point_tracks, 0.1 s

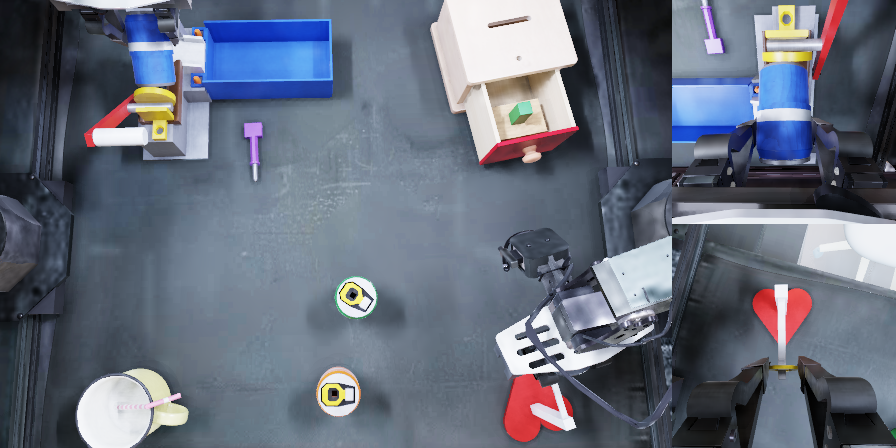R 247 163 601, 10 49 87, -96 28 -5, 24. L -236 -238 664, 1 18 98, -100 1 1, 50. Camera 744, 0 -18 -98
0: (581.3, 333.3, 0.497)
1: (566.8, 359.3, 0.602)
2: (531.5, 370.5, 0.600)
10: (109.5, -22.2, 0.546)
11: (124.0, 38.5, 0.665)
12: (178.4, 37.7, 0.664)

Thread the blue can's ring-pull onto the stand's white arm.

0: (587.0, 351.8, 0.497)
1: (562.4, 377.6, 0.602)
2: (546.2, 382.8, 0.601)
10: (117.7, -5.6, 0.574)
11: (143.6, 50.9, 0.692)
12: (166.2, 50.5, 0.692)
